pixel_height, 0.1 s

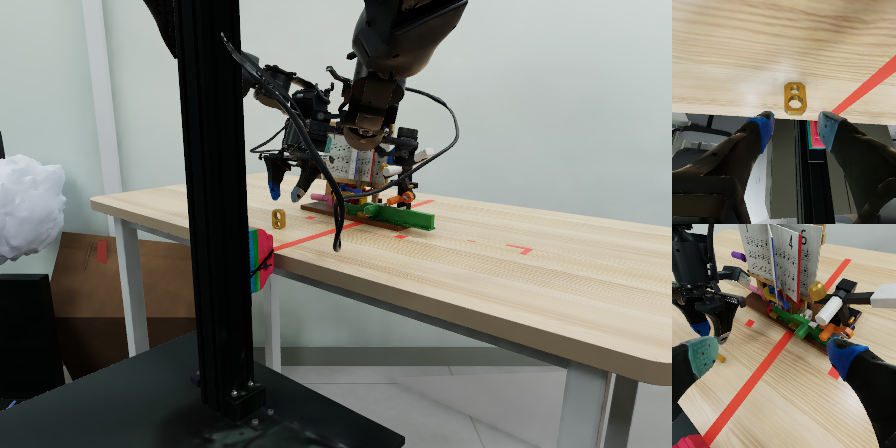R 39 81 792, -2 39 92, 98 17 -5, 93. L -96 175 881, -22 87 -44, 88 -2 -48, 39. Camera 230, 0 25 97, 100 0 0

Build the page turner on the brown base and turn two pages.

R359153149500500500501 L283202048500500500499
